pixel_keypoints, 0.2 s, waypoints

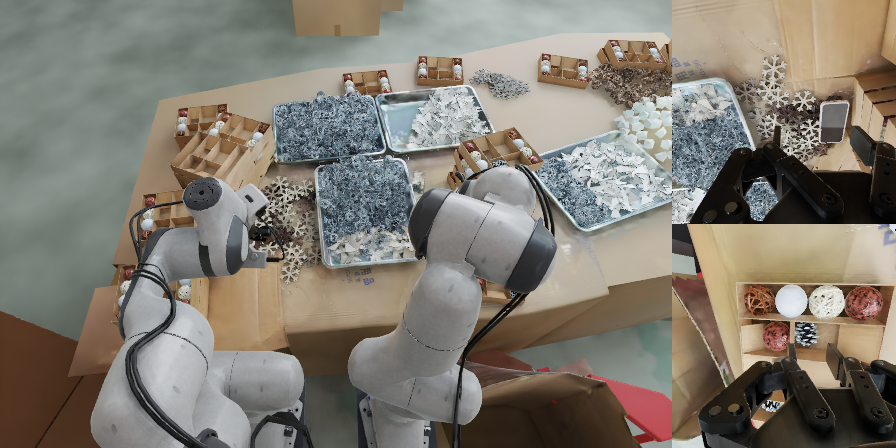R 446 122 1187, -2 70 71, 14 -71 69, 36. L -219 42 1004, 4 28 96, -100 -3 5, 73. Camera 1142, -2 -54 -84

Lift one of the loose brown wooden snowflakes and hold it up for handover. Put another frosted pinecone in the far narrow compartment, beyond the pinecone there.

R654507475644562473641537479 L414509545410529538441532538
